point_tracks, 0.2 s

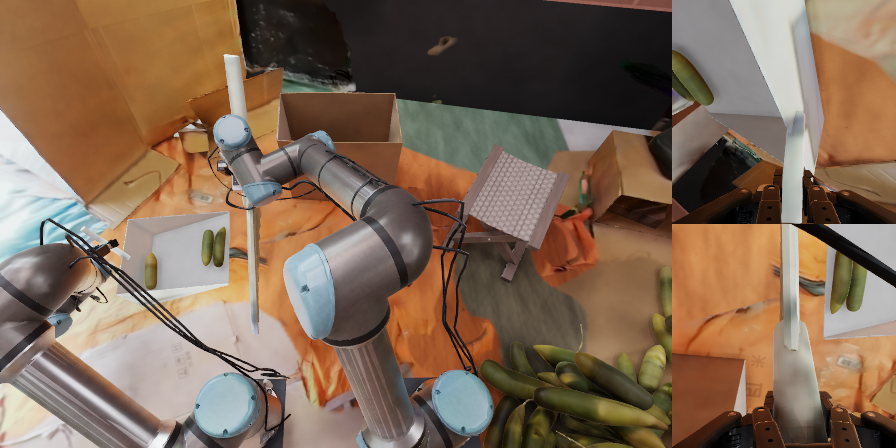R -249 -137 1140, -11 17 98, -99 1 -12, 42. L -686 62 1241, 46 -43 78, -82 12 56, 20. Camera 1239, -2 -51 -86
0: (242.5, 161.5, 1.023)
1: (258.5, 175.3, 1.144)
2: (236.2, 175.3, 1.137)
10: (73.7, 263.9, 1.148)
11: (108.3, 244.7, 1.252)
12: (114.9, 243.5, 1.230)

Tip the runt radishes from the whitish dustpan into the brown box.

0: (243.4, 161.2, 1.022)
1: (252.0, 175.1, 1.141)
2: (244.3, 175.1, 1.138)
10: (70.7, 266.5, 1.155)
11: (107.5, 246.1, 1.251)
12: (110.4, 245.2, 1.238)
